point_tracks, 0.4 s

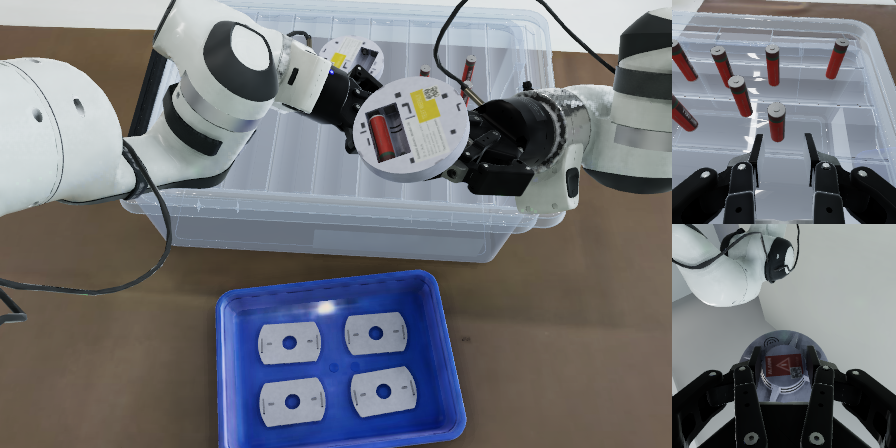R 69 -64 561, -77 19 -61, 56 64 -52, 45. L 92 -129 882, 82 29 49, -1 86 -51, 36. Camera 910, -1 -50 -87
0: (498.1, 137.4, 0.635)
1: (391.8, 130.4, 0.578)
2: (438.4, 173.8, 0.545)
10: (330.7, 97.0, 0.823)
11: (403.2, 147.1, 0.867)
12: (401.4, 115.2, 0.896)

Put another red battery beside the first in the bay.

0: (497.9, 137.3, 0.635)
1: (405.5, 143.0, 0.568)
2: (423.4, 159.7, 0.555)
10: (342.2, 98.1, 0.831)
11: (413.2, 145.3, 0.878)
12: (411.3, 118.0, 0.902)
